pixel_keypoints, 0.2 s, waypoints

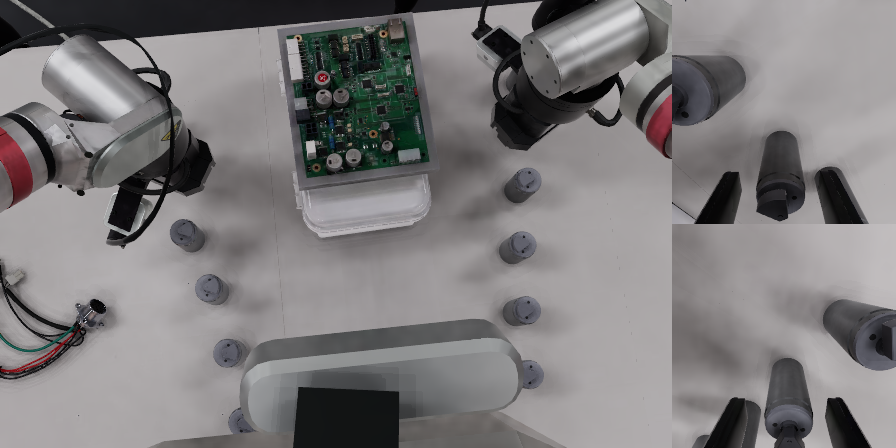R 244 -128 921, 0 18 98, 79 -60 11, 54. L -203 -71 912, 0 18 98, -92 -38 7, 54. Camera 944, 0 -18 -98

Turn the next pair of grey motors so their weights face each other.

R719298504667377503713322504 L316374505312400504368434504
